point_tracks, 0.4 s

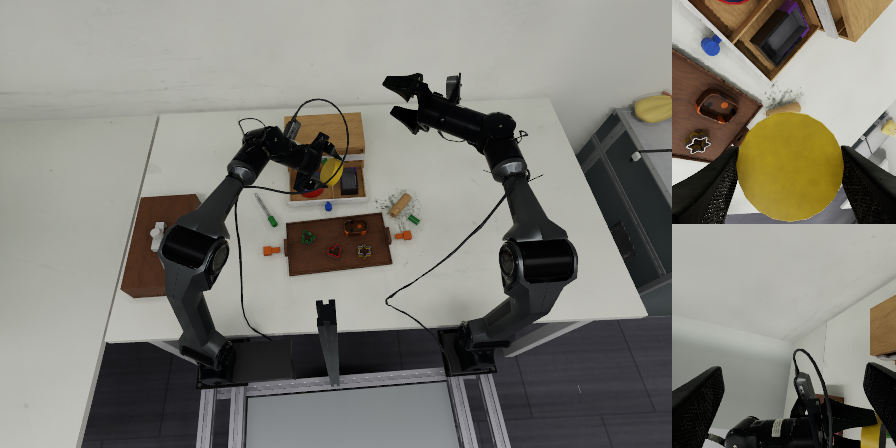R 122 -266 785, -80 -45 40, 29 29 91, 96. L -17 -131 918, 58 15 80, 44 -88 -16, 68. Camera 954, -1 -49 -87
0: (446.5, 116.6, 0.738)
1: (389.8, 79.8, 0.732)
2: (397.8, 113.2, 0.838)
10: (296.6, 156.5, 0.822)
11: (336.9, 154.4, 0.911)
12: (321.2, 186.9, 0.925)

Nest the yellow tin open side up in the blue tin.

0: (446.5, 116.6, 0.738)
1: (389.8, 79.7, 0.732)
2: (397.9, 113.2, 0.839)
10: (297.1, 134.1, 0.801)
11: (345.2, 125.4, 0.862)
12: (338.7, 158.7, 0.880)
